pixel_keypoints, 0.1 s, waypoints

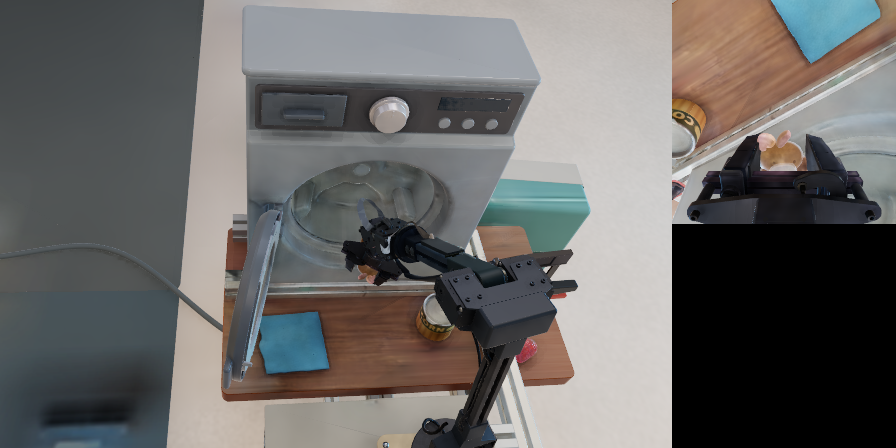R 48 74 949, -15 39 91, -88 -47 6, 37. Camera 922, 11 -61 -78

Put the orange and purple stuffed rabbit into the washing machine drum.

R539495523526537524514532518
